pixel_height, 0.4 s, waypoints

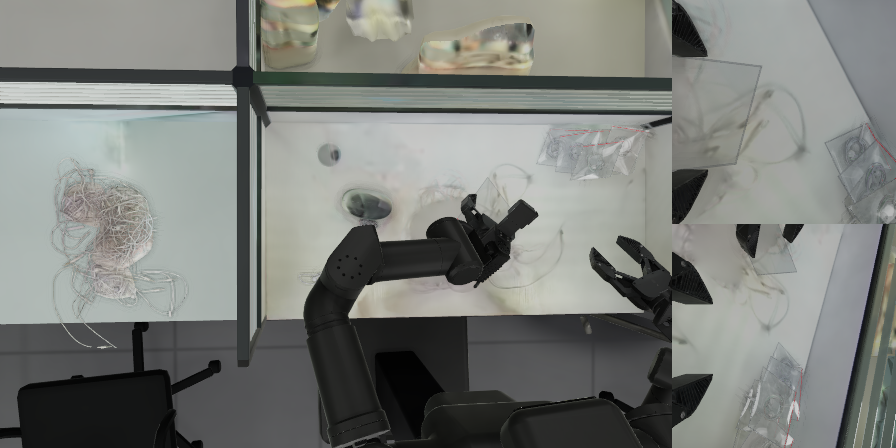R 682 991 -66, -27 71 65, 92 1 38, 64. L 456 1121 21, 35 81 47, 80 0 -60, 98. Camera 1162, 6 100 -2, 100 -6 0

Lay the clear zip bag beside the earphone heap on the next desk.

R608245172500500500501 L491206054501500499488
